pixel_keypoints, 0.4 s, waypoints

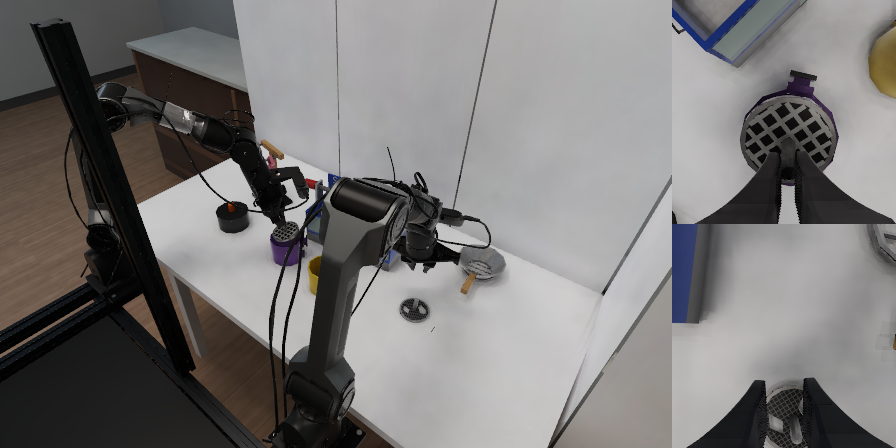R 189 93 951, 16 55 82, 92 21 -32, 22. L -135 -9 1038, 26 71 65, 27 60 -76, 9. Camera 764, 0 -78 -63

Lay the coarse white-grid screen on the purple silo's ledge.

R635542488624564500645577491 L428437496447497500446489494
